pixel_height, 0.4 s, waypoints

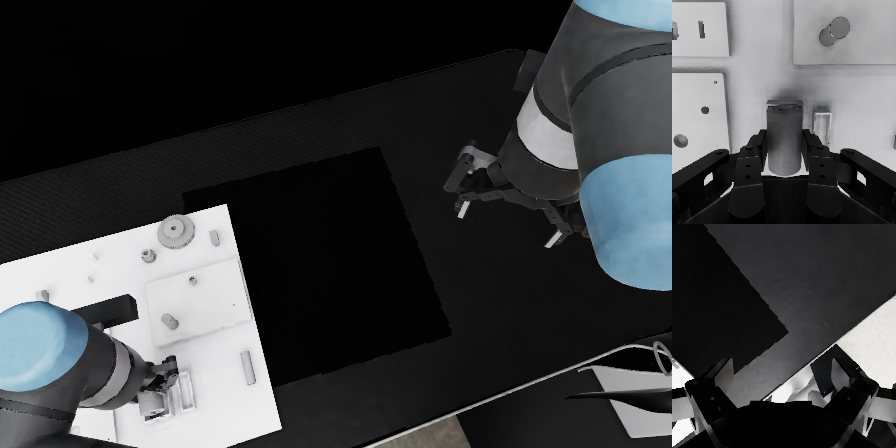R 180 473 235, 1 100 -3, 93 -1 -38, 85. L -263 713 97, 0 100 0, 95 0 31, 30. Camera 775, 0 90 44, 100 0 0

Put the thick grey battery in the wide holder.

R506223301 L146391059500500500470
